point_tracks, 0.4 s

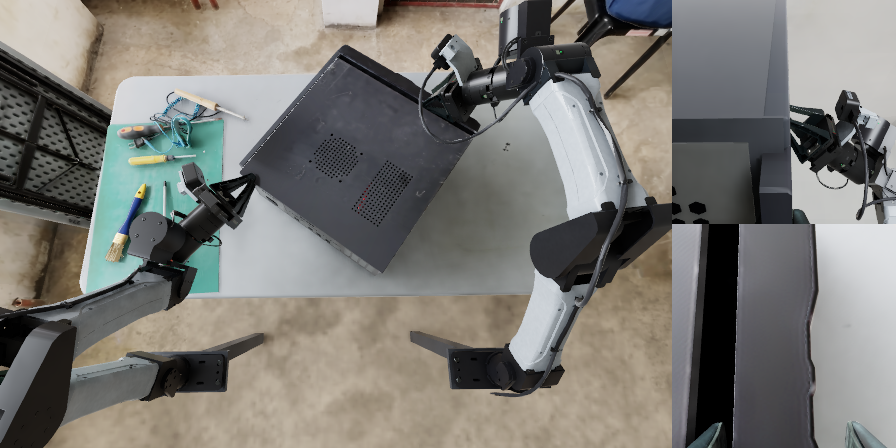R 200 -259 627, -55 -16 82, 58 -78 23, 41. L -166 -83 583, 69 -70 20, 1 -27 -96, 6. Camera 711, 0 -26 -97
0: (488.3, 86.1, 0.528)
1: (425.1, 108.6, 0.620)
2: (440.0, 88.5, 0.634)
10: (201.1, 224.5, 0.559)
11: (247.6, 178.0, 0.571)
12: (251.2, 183.5, 0.596)

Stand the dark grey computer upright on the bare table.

0: (490.6, 84.0, 0.527)
1: (432.0, 100.0, 0.623)
2: (436.9, 93.4, 0.628)
10: (201.1, 224.5, 0.559)
11: (248.1, 178.7, 0.574)
12: (250.8, 182.9, 0.593)
